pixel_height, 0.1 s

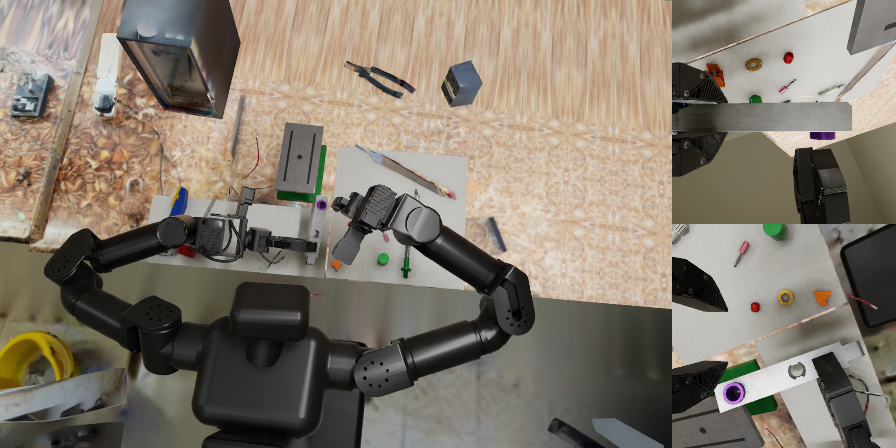R 34 1263 395, -21 94 27, -85 -31 43, 51. L -63 1317 321, 93 36 -4, 32 -88 -36, 26. Camera 1445, 0 96 28, 100 0 0

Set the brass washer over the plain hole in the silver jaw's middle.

R350215171496504499501 L310246128500500500474
